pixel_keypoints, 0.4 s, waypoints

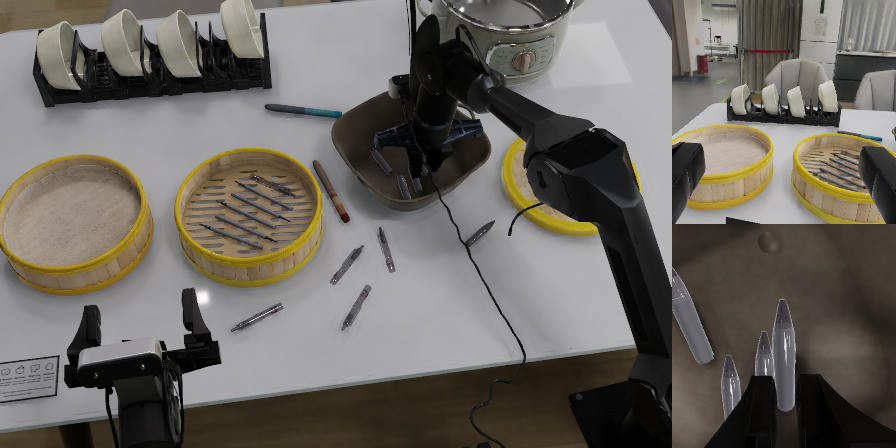R 137 -90 1233, -5 54 84, 97 -17 16, 9. L -216 96 879, -19 -80 57, 98 -15 11, 90. Camera 966, 1 -60 -80

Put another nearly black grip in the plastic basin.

R599336497580412499593409497 L312779500356616500257640500
